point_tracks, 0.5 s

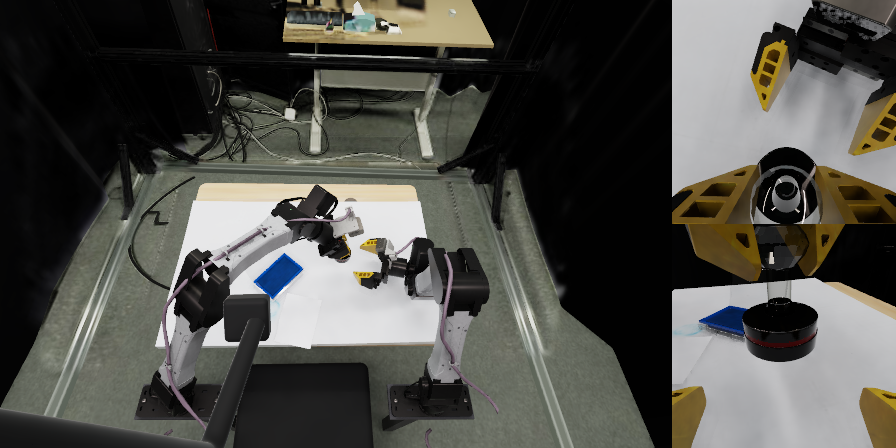R 72 107 1035, -97 -16 19, 24 -79 57, 87. L 24 58 987, 59 34 73, 22 81 -55, 31. Camera 989, 3 -56 -83
0: (401.5, 267.9, 1.013)
1: (356.9, 276.2, 1.005)
2: (364.1, 245.6, 1.065)
10: (317.6, 230.7, 0.899)
11: (346.6, 252.2, 0.973)
12: (342.5, 237.0, 1.001)

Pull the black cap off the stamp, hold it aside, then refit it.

0: (394.5, 266.5, 1.012)
1: (350.4, 272.1, 1.010)
2: (357.0, 246.4, 1.060)
10: (317.6, 230.7, 0.899)
11: (345.4, 247.5, 0.981)
12: (343.8, 241.5, 0.992)
